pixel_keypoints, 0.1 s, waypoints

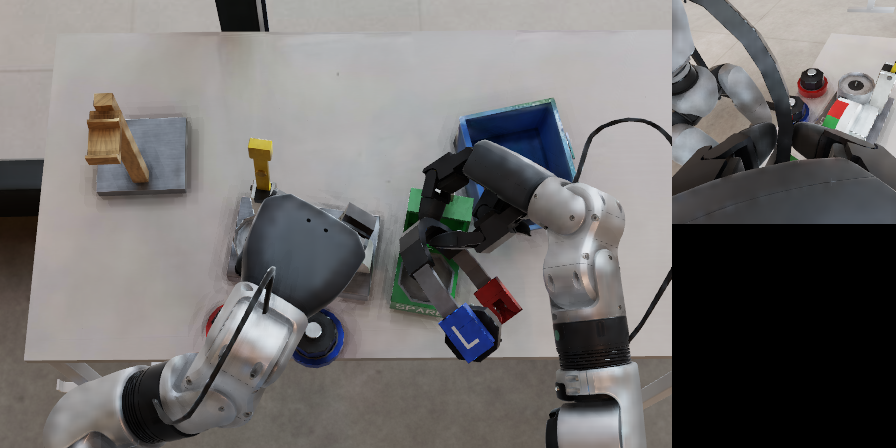R 94 10 927, -74 60 30, -45 -77 45, 9, tips -23 79 126, -23 96 123, -56 47 56. L -15 38 816, 3 12 99, 67 -74 7, 50, tips 13 48 127, 12 106 132, 44 34 51. Camera 1029, 0 -34 -94

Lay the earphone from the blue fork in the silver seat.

R712392500616519508609497507t500500500i500500500 L487515444546490445482592454t500501500i500499500
